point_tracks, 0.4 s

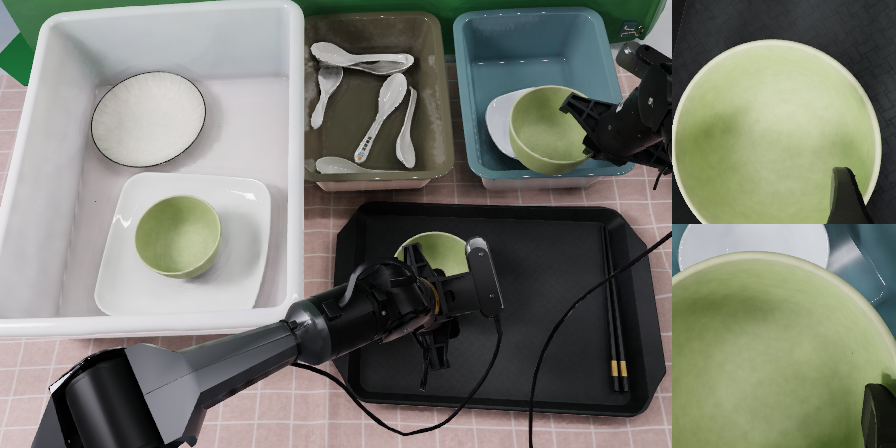R 332 -98 823, 2 11 99, 83 55 -8, 6. L 129 104 801, 36 15 92, 19 95 -24, 28. Camera 882, -5 -43 -90
0: (638.3, 121.6, 0.704)
1: (587.7, 141.5, 0.824)
2: (605.4, 152.5, 0.822)
10: (415.9, 304.0, 0.691)
11: (444.6, 327.2, 0.796)
12: (435.6, 288.9, 0.807)

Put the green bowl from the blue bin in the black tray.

0: (645.4, 160.5, 0.677)
1: (589.8, 173.8, 0.797)
2: (604.0, 181.8, 0.796)
10: (382.0, 313.4, 0.649)
11: (411.3, 334.0, 0.757)
12: (396.2, 295.3, 0.768)
